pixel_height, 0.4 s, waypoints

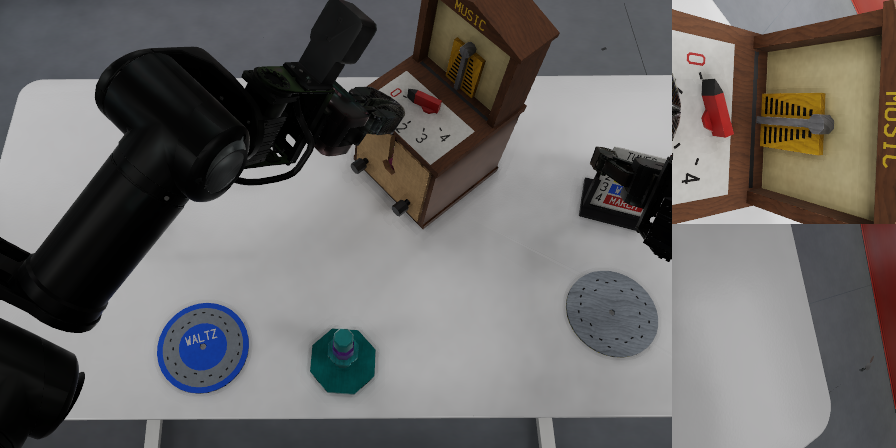R 446 780 487, 23 65 72, 95 0 -31, 83. L 70 639 475, 61 62 50, 64 -1 -77, 0. Camera 858, -1 90 44, 100 1 0

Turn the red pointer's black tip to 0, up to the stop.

R637159078500500500464 L392109219500500501500
